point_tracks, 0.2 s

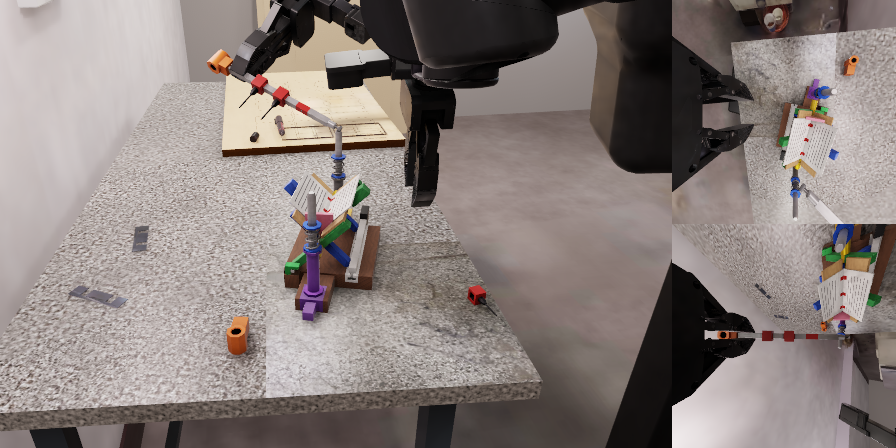R -148 -244 869, -57 74 -35, -2 -44 -90, 10. L 116 -48 777, 1 78 62, -7 -62 78, 45. Camera 499, 0 -88 -48
0: (287.9, 23.7, 0.911)
1: (244.0, 76.7, 0.882)
2: (240.6, 63.5, 0.855)
10: (425.1, 113.2, 0.702)
11: (413.6, 177.3, 0.803)
12: (422.1, 203.6, 0.752)

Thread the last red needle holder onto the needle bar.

0: (287.8, 23.7, 0.911)
1: (243.4, 74.6, 0.878)
2: (241.2, 65.8, 0.860)
10: (439.7, 135.7, 0.704)
11: (429.8, 198.2, 0.803)
12: (443.1, 225.1, 0.750)
